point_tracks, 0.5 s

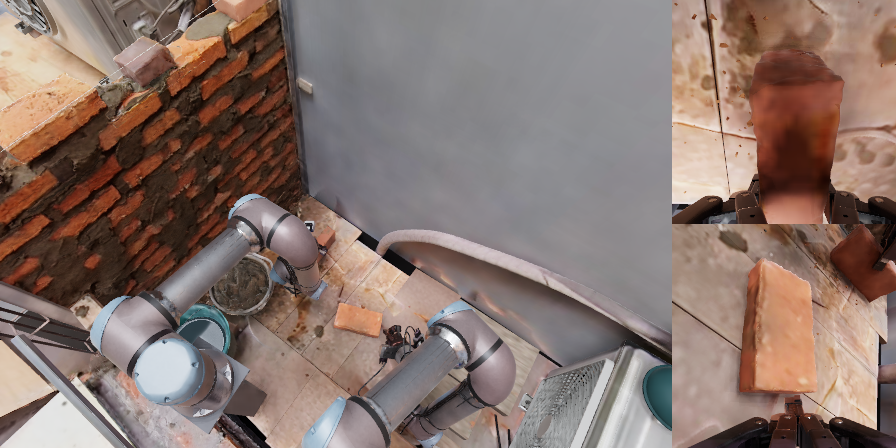R 200 423 1468, -24 -19 95, 20 -97 -14, 0. L -75 94 1655, 28 6 96, -82 -51 27, 48. Camera 1588, 0 -48 -88
0: (399.2, 347.5, 1.353)
1: (386.5, 334.5, 1.469)
2: (387.6, 329.6, 1.466)
10: (309.7, 245.0, 1.540)
11: (312.9, 241.1, 1.665)
12: (325.4, 249.3, 1.646)

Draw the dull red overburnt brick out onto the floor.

0: (399.4, 347.3, 1.353)
1: (386.7, 334.3, 1.469)
2: (387.8, 329.6, 1.466)
10: (309.7, 245.7, 1.546)
11: (316.6, 244.1, 1.665)
12: (321.7, 247.5, 1.657)
